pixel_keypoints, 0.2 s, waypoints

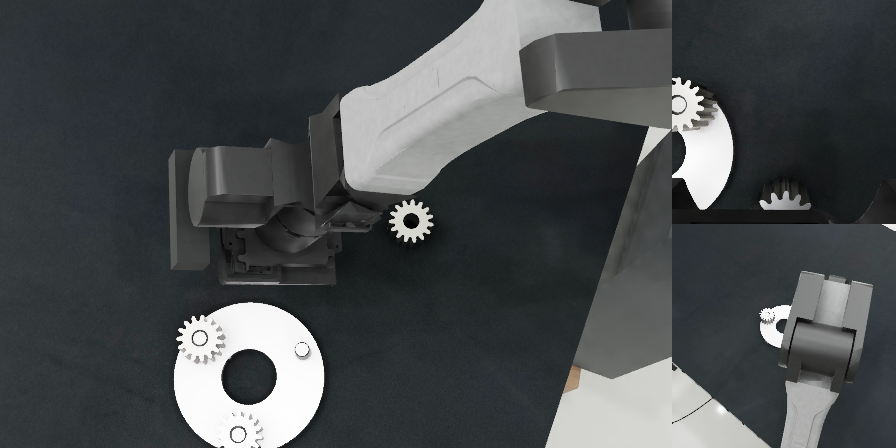R -31 21 914, -35 26 90, -6 -97 25, 47. Camera 916, 0 -25 -97

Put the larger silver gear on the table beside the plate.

R511483498466579500463491497
